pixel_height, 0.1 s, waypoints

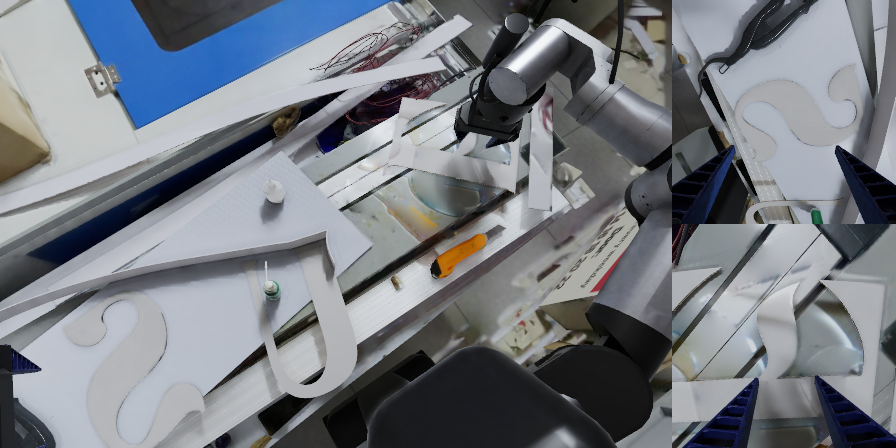R 306 739 423, 5 99 16, 97 -1 -23, 59. L -419 578 -88, -13 99 -4, -30 0 95, 102. Camera 784, 0 95 30, 100 0 0

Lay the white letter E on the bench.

R473138033500501500501 L035409206500500500501
